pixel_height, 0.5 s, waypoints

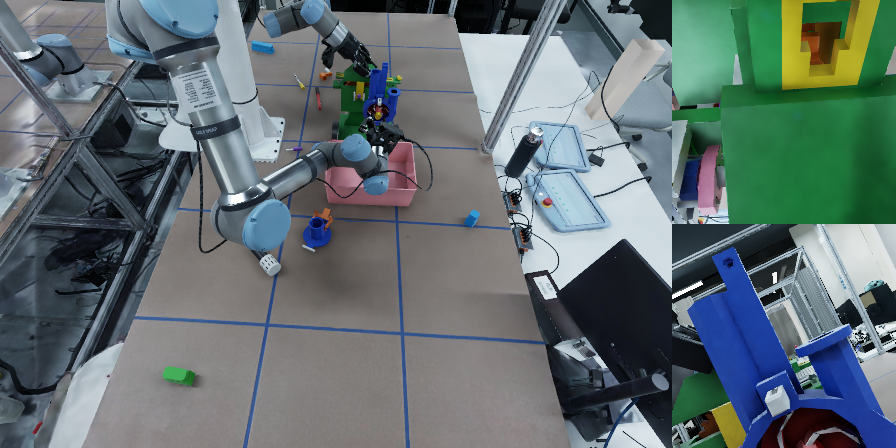R 147 792 1006, 9 -1 100, 89 44 -7, 46. L 137 724 1185, 71 71 -1, 9 -8 99, 55. Camera 1012, 0 82 57, 100 0 0

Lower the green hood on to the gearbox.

R378119221500500500499 L372078262502500501458
